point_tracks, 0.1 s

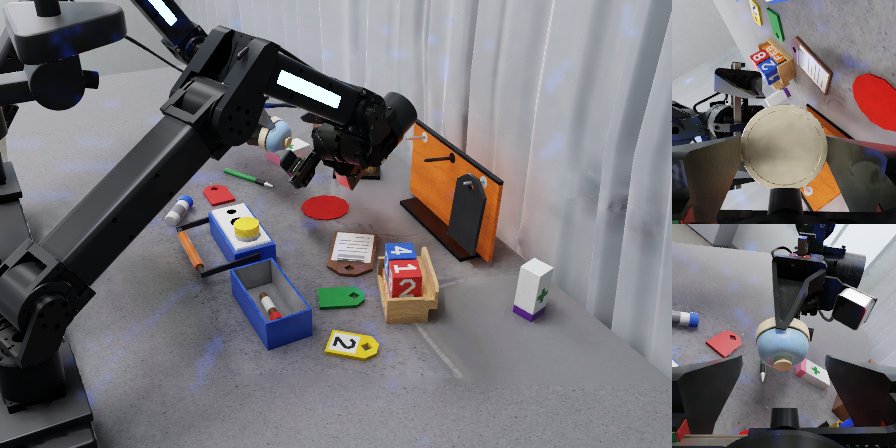R -70 -144 1100, -65 -17 74, 54 -80 28, 74. L -108 -151 1144, 67 62 -41, 15 43 89, 61. Camera 611, 0 -85 -53
0: (341.0, 142.3, 1.011)
1: (277.2, 158.5, 1.087)
2: (309.1, 114.8, 1.113)
10: (230.5, 97.1, 1.193)
11: (278.3, 148.0, 1.180)
12: (267.0, 121.8, 1.107)

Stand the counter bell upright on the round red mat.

0: (332.6, 141.1, 1.024)
1: (269.9, 157.6, 1.099)
2: (301.7, 114.0, 1.126)
10: (230.4, 97.1, 1.193)
11: (277.5, 146.3, 1.175)
12: (267.9, 123.7, 1.112)
